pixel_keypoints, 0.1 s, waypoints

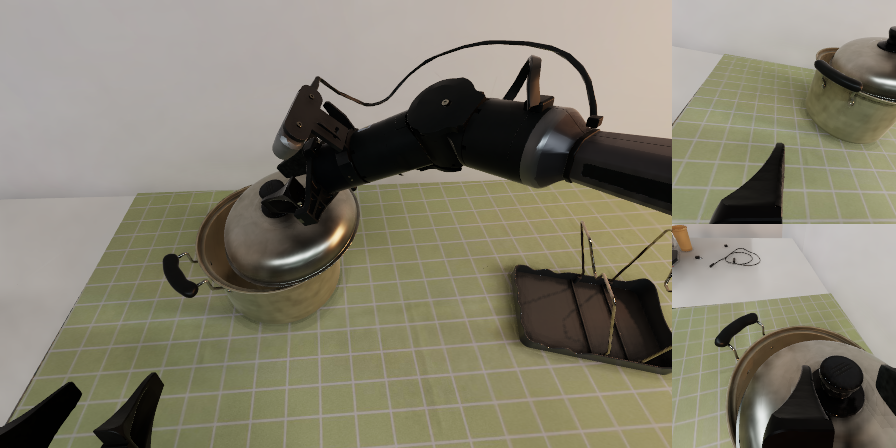R -73 -50 412, -80 18 57, 22 -80 56, 54. L -231 171 316, 5 -45 89, 98 -16 -14, 90. Camera 489, -4 -66 -75

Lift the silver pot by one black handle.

R509412534427484530447421533 L150917500319745501229758499
